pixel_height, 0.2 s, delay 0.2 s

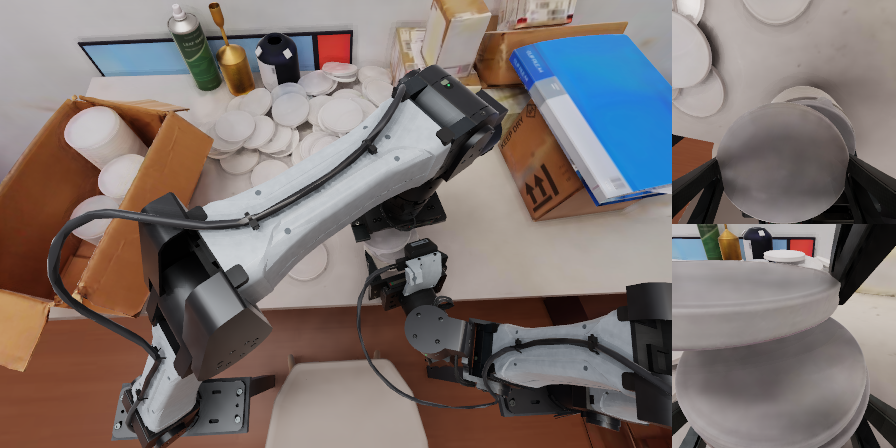R 102 529 179, -30 26 92, 95 0 31, 88. L 79 453 195, -7 100 2, 96 6 26, 84. Camera 590, 1 92 40, 100 -1 0

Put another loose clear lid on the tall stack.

R392250061500500500488 L395228138505495496489
